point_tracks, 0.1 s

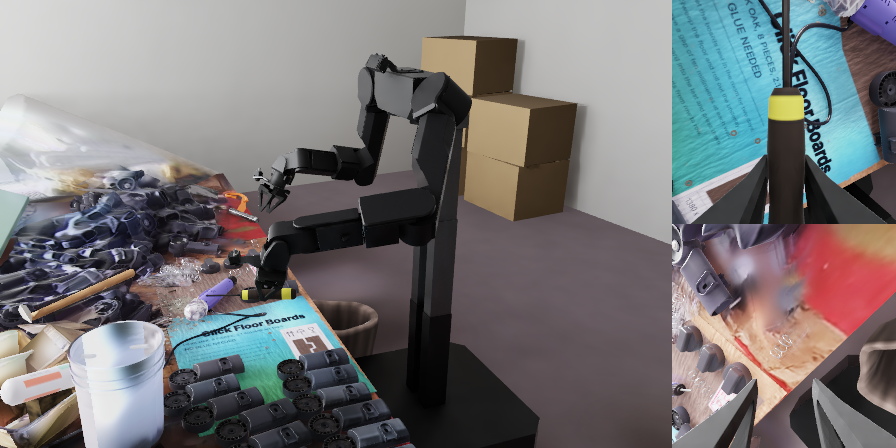R -245 -53 2106, -44 89 10, 47 13 88, 43. L -175 170 1487, -29 80 53, -3 -56 83, 27. Base. Camera 796, 0 -94 -34
0: (280.4, 177.5, 2.094)
1: (260.1, 207.2, 2.078)
2: (270.4, 210.0, 2.134)
10: (275.7, 255.5, 1.423)
11: (264.8, 287.3, 1.506)
12: (263.5, 299.7, 1.468)
base: (0.000, 0.000, 0.000)

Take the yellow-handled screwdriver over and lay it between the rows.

0: (277.5, 177.4, 2.114)
1: (257.9, 207.3, 2.106)
2: (269.0, 209.3, 2.161)
10: (275.7, 260.1, 1.411)
11: (264.2, 297.9, 1.476)
12: (263.7, 302.9, 1.458)
